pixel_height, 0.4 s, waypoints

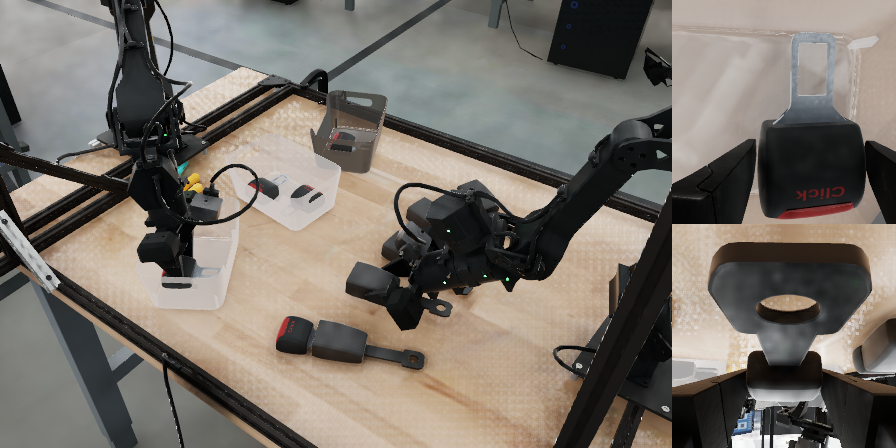R 67 658 631, -76 57 32, -38 1 -92, 50. L -237 654 666, 13 97 -22, -3 -22 -98, 52. Camera 705, 0 65 76, 100 0 0

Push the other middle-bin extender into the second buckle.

R378235133497500494459 L174221128501507498459
